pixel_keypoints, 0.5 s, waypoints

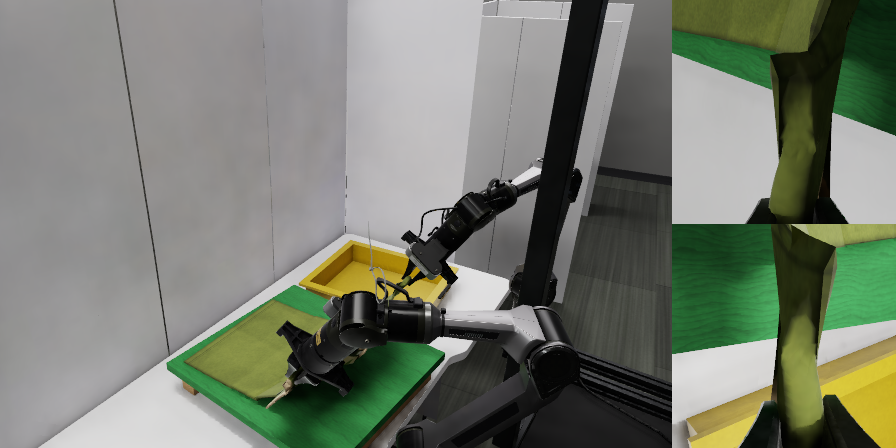R 163 118 1189, -49 66 57, -68 -70 22, 11. L -64 247 899, -45 54 71, 73 68 -5, 11. Camera 866, 0 -90 -43

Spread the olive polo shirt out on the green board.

R612566507593629503585622502 L504729520489792507479780511
